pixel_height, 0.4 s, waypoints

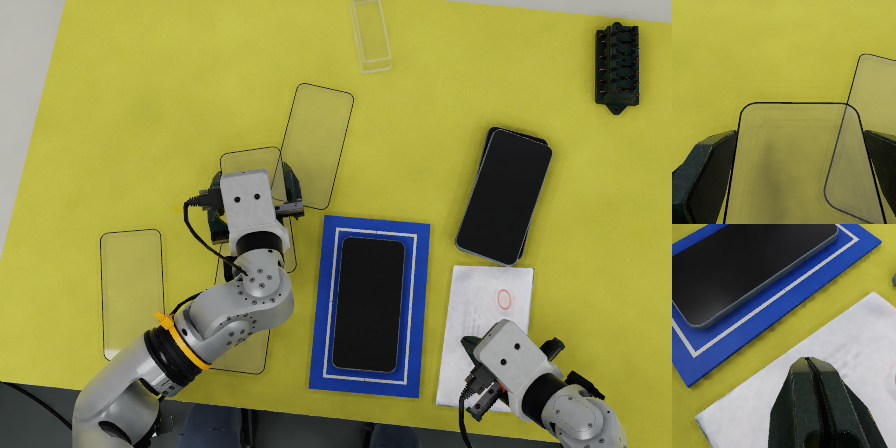R 146 934 54, -55 65 52, 69 1 73, 0. L -95 935 245, -13 48 87, 99 -1 15, 70. Camera 976, 0 98 20, 100 0 0

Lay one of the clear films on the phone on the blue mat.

R470345042500500500500 L336238039499519501490
